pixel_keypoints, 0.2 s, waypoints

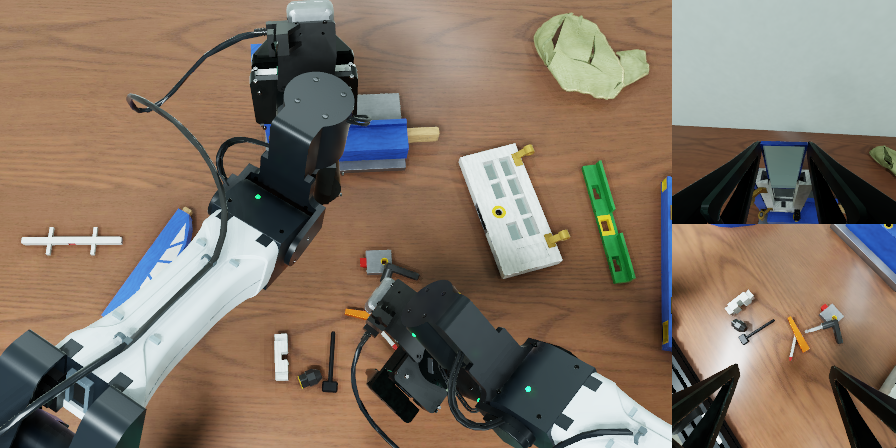R 74 138 804, -41 -1 91, 62 -73 27, 91. L -35 -195 723, -6 -86 50, 100 -5 3, 46. Camera 901, 0 -34 -94

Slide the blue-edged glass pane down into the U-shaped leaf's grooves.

R623709500534735500591623500 L470351485493208482437212483
